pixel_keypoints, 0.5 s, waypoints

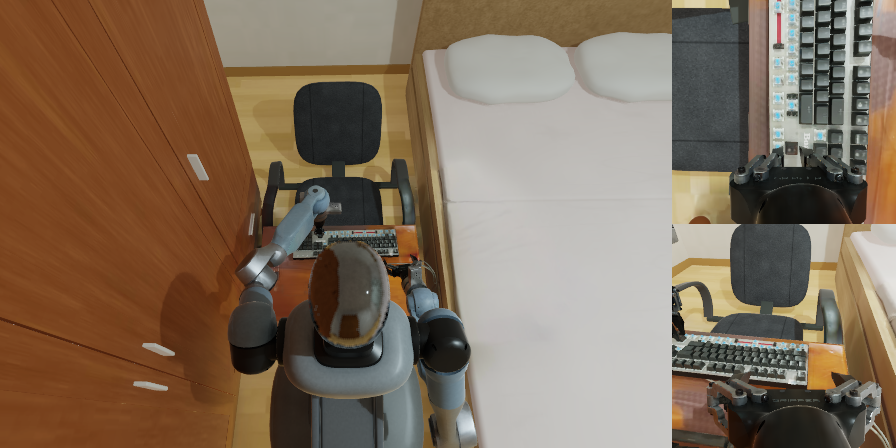R 234 125 1494, -13 -42 90, 99 -14 8, 104. L -65 46 1648, 1 45 89, 3 89 -45, 22. Camera 1526, -1 -46 -89

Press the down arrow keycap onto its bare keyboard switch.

L483496491485520493485510490
